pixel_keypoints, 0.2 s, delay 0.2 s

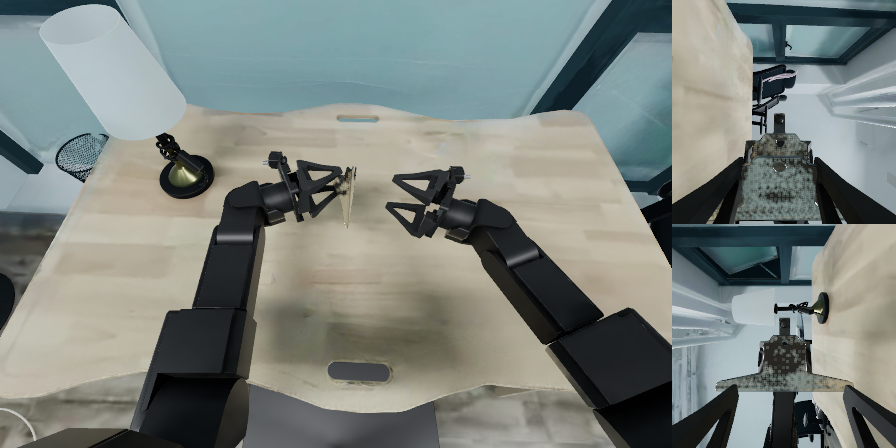R 110 -55 550, -91 -36 21, 1 50 87, 82. L -1 -80 560, 93 -32 18, 0 -49 -87, 53. Base. Camera 625, 1 -48 -87

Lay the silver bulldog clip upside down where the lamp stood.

R623491498563428491553479501 L437463499498426532498442468 B500500500
